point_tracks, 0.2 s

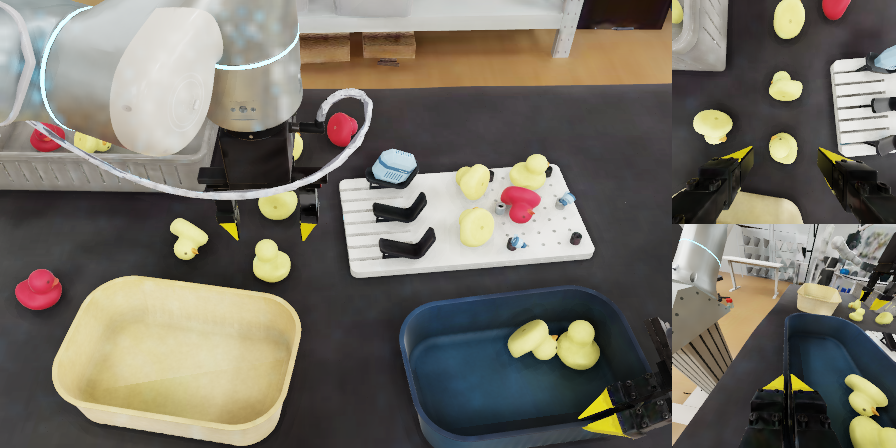R 248 188 671, -76 46 46, -13 -80 58, 5. L -76 7 820, 2 65 76, 100 0 -3, 73. Camera 683, -1 -67 -75
0: (723.5, 376.3, 0.616)
1: (600.6, 434.4, 0.664)
2: (591.5, 409.5, 0.678)
10: (259.6, 155.0, 0.729)
11: (310.2, 229.7, 0.819)
12: (231.0, 229.5, 0.822)

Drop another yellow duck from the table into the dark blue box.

0: (723.7, 376.2, 0.616)
1: (599.9, 431.8, 0.666)
2: (592.6, 411.6, 0.677)
10: (260.3, 184.3, 0.758)
11: (308.5, 255.1, 0.846)
12: (231.0, 254.5, 0.848)
